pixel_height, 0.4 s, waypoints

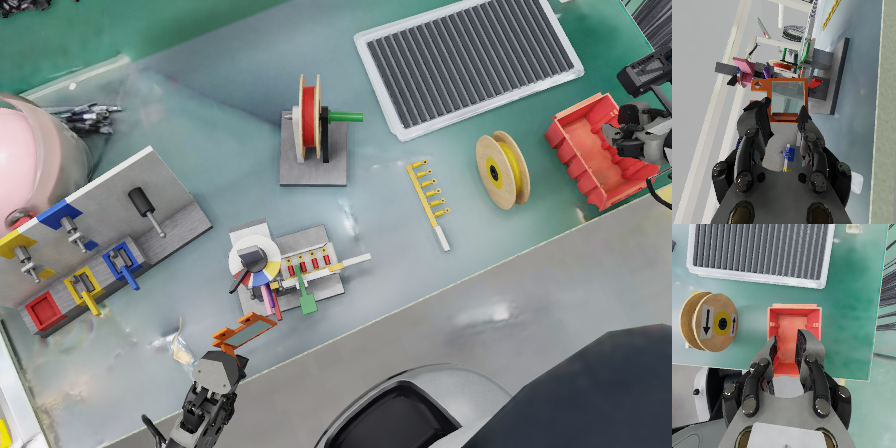R 403 760 345, -32 77 55, 88 2 48, 25. L -139 786 13, 44 -5 90, 23 97 -5, 34. Camera 891, 0 97 25, 100 0 0

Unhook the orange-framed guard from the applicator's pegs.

R545115157505484515501 L185381092481459451466
